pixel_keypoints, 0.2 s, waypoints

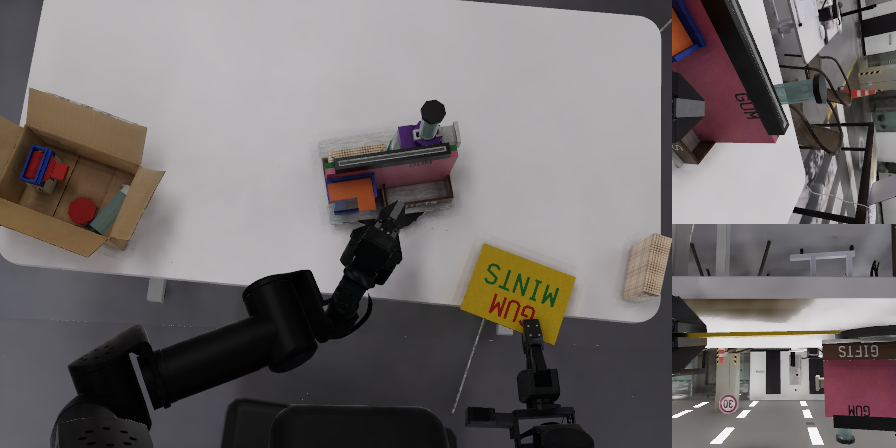R 335 179 1377, -4 -94 34, -1 -34 -94, 3. L 97 -19 1299, 44 -71 55, 87 50 -5, 0. Camera 1420, 0 -23 -97

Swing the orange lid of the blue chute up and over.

R701755499691651496694647499 L517598529550512521539505521
